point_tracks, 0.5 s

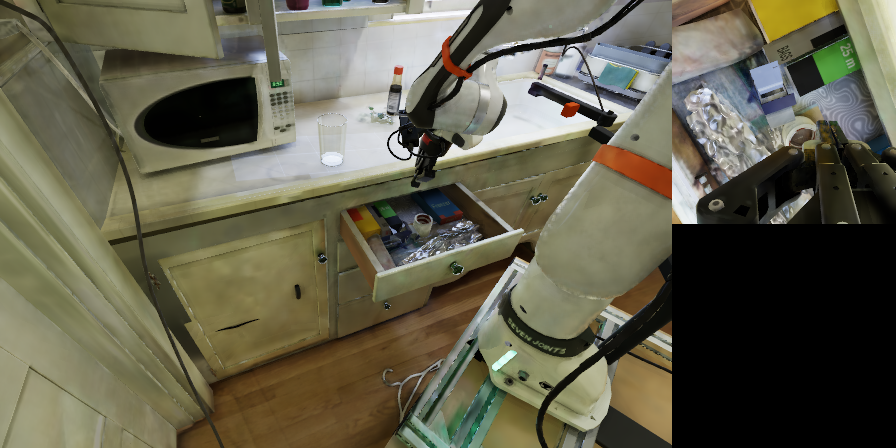R 220 -115 874, -18 65 74, 8 -74 67, 0. Camera 518, 0 -73 -68
0: (433.8, 146.3, 0.785)
1: (416.2, 184.7, 0.867)
2: (415.6, 180.0, 0.880)

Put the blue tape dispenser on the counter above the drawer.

0: (436.9, 155.3, 0.801)
1: (419.4, 198.3, 0.862)
2: (414.9, 184.4, 0.905)
